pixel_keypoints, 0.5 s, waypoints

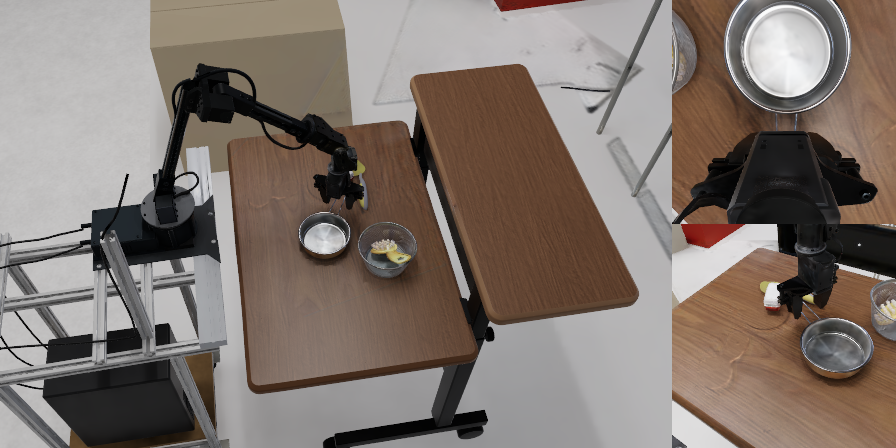R 6 -49 1344, 1 60 80, -94 -26 21, 38. Camera 1091, 0 -60 -80

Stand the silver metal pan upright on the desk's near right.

R502411505507472507498469501
